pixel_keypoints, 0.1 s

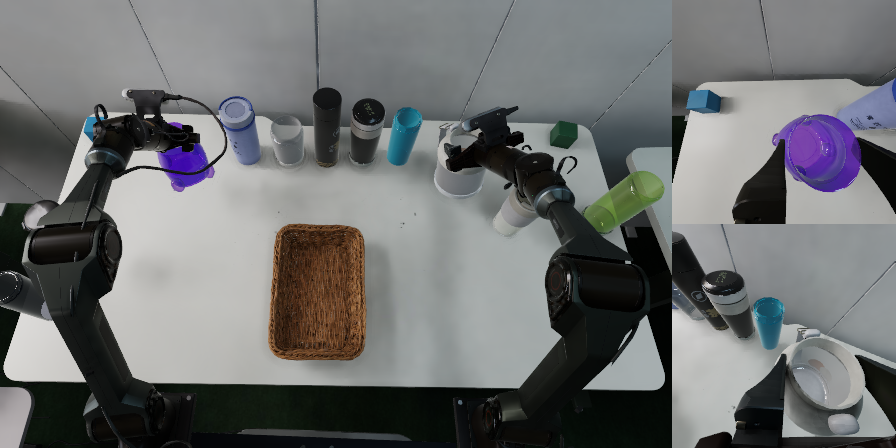R 284 -179 895, -25 -43 87, 93 -36 9, 82. L -369 -194 930, 1 -17 99, 100 5 0, 83. Camera 923, 2 -42 -91

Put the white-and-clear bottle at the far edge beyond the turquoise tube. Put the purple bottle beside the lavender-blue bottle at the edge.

R664380527618360519642347517 L317347497355351496328347496
